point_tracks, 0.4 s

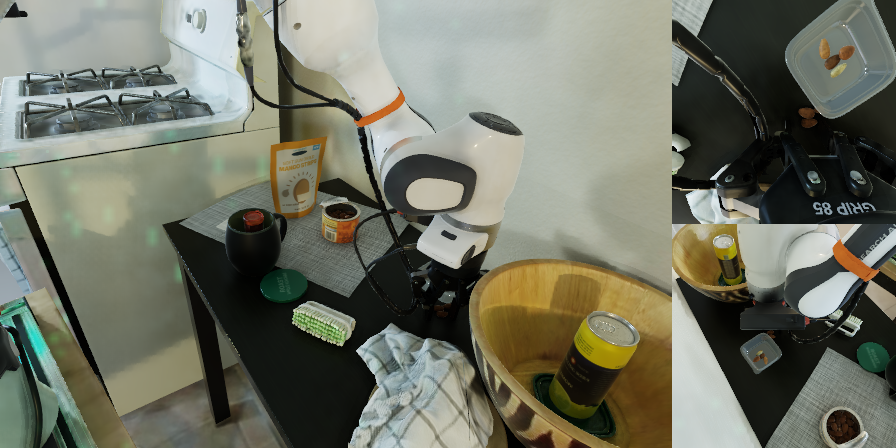R 183 154 684, -4 81 59, 100 2 5, 41. Camera 502, 5 -84 -54
0: (456.5, 260.5, 0.613)
1: (423.7, 312.3, 0.682)
2: (458.2, 312.5, 0.685)

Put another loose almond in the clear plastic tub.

0: (458.6, 260.8, 0.614)
1: (425.6, 312.4, 0.683)
2: (459.9, 312.3, 0.686)
